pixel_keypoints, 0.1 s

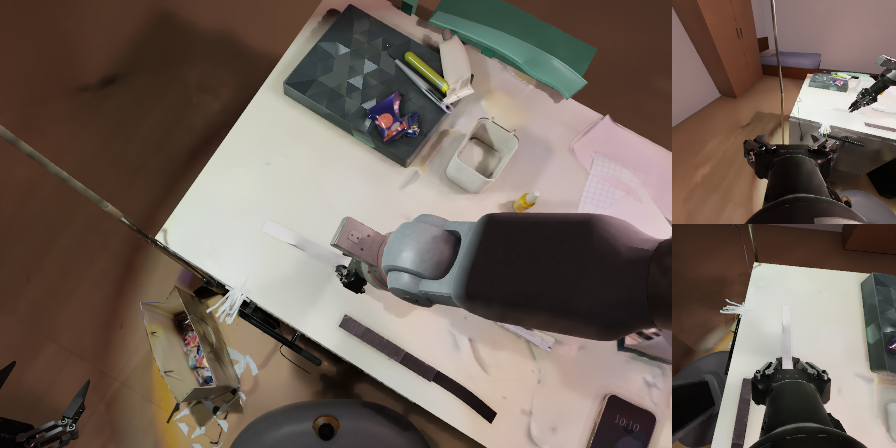R 9 61 888, -31 5 95, 44 -87 19, 22. L -374 193 708, 17 -62 77, 97 22 -4, 102. Camera 890, 0 -23 -97

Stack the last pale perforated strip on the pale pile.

R532557500501570501510541499 L159846500264735500173701500
